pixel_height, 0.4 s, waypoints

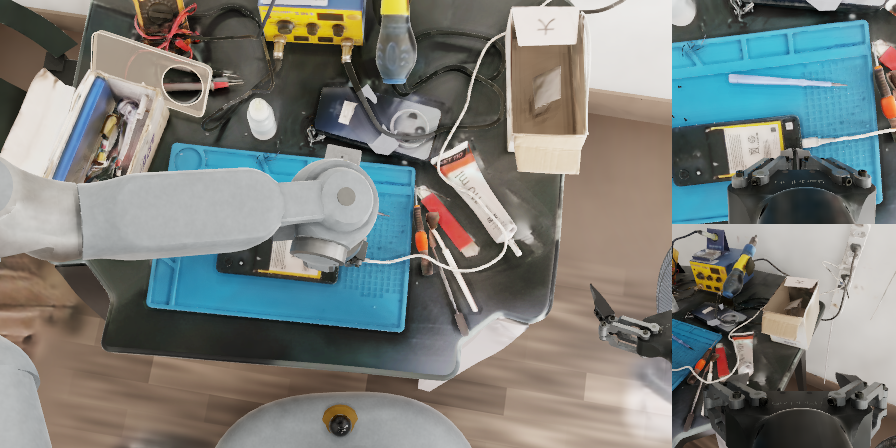R 351 982 157, -22 61 76, 96 -2 29, 102. L -7 1130 198, 0 100 0, 98 0 -21, 6. Camera 1152, 0 98 21, 100 0 0

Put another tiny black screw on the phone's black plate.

L328256031500500500508
